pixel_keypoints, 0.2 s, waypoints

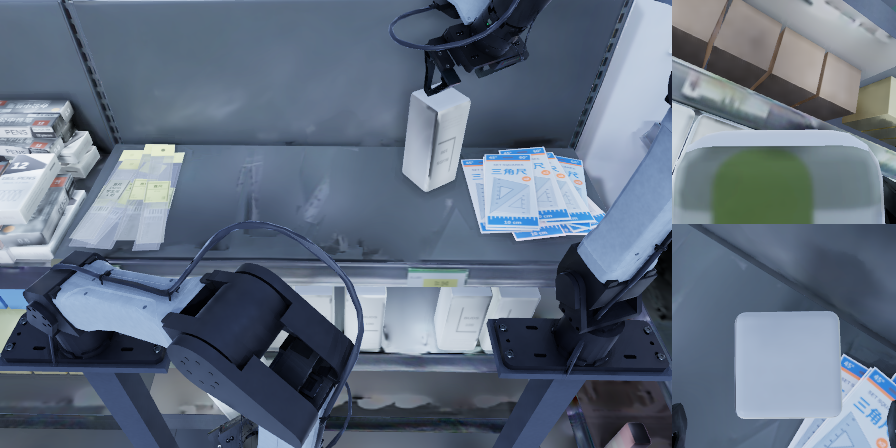R 178 -217 748, -27 33 90, 85 -37 39, 98. L -120 298 800, -15 -2 99, -86 49 -12, 89. Camera 581, 0 -71 -70

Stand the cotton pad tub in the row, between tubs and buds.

R666196498590295498650265498 L365813559360743558413741536
